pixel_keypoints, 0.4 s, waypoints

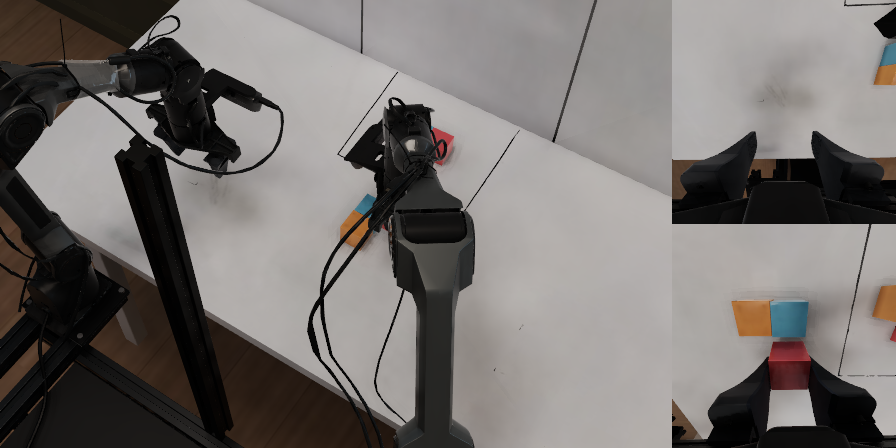R 100 -12 1462, 1 58 81, 54 -69 48, 40. L -211 -103 1425, 5 51 86, 84 45 -31, 72. Camera 1270, 0 -55 -84

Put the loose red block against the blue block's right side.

R563431513556504519562491506 L352332500391422500343382501
